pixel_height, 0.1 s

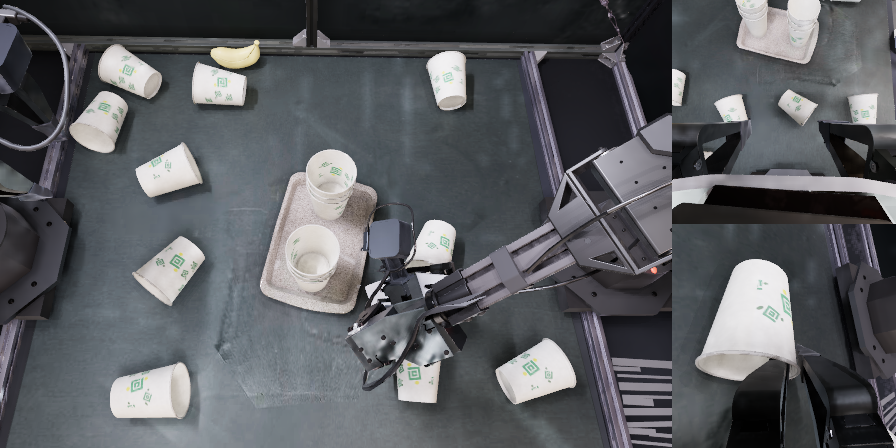R 195 657 217, 59 52 62, 72 -69 -11, 4. L -277 432 252, 48 88 1, 4 -1 -100, 63. Camera 711, 4 92 40, 100 -5 0

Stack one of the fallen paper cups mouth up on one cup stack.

R449262082495500502496 L048162279500500500500
